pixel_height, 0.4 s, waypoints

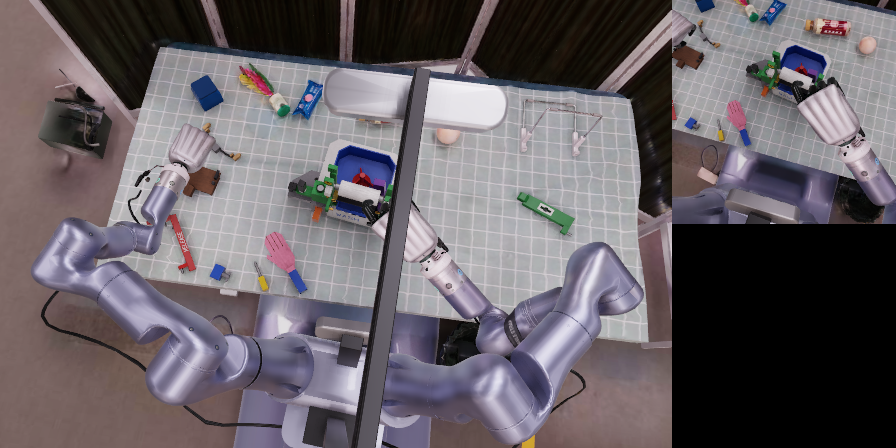R 85 851 282, -48 73 49, -71 -65 27, 39, tips -30 92 116, -48 123 138, -41 79 80, -55 82 68, -71 77 58. L -332 1065 493, 2 99 17, 46 -16 88, 24, tips 9 100 121, 30 117 147, 33 77 94, 46 80 80, 63 78 73. Camera 1177, 0 96 28, 100 0 0

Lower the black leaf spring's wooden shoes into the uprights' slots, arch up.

R360230326508490501507t500500500i500499500m500500500 L202156111500500500498t500500500i500500500l500500500
